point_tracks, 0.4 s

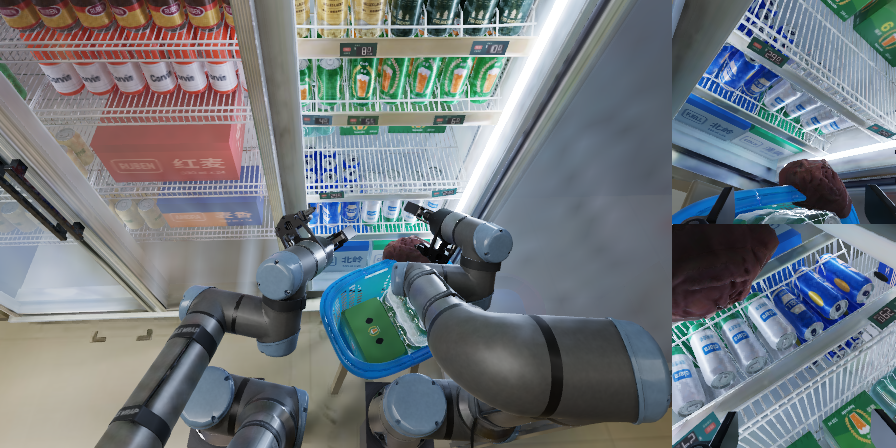R 226 -29 1094, -31 -23 92, -84 -39 -38, 88. L -3 44 969, 31 -15 94, 78 -51 -35, 87. Camera 984, 2 -54 -84
0: (442.9, 223.3, 0.984)
1: (433.0, 221.2, 1.115)
2: (403.2, 205.5, 1.074)
10: (317.1, 252.9, 0.857)
11: (352.5, 230.9, 0.950)
12: (317.9, 252.9, 0.988)

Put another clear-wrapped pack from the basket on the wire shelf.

0: (465.1, 249.5, 0.960)
1: (453.4, 258.2, 1.087)
2: (422.8, 238.2, 1.062)
10: (376.2, 289.5, 0.899)
11: (407.4, 259.1, 0.979)
12: (378.8, 284.2, 1.029)
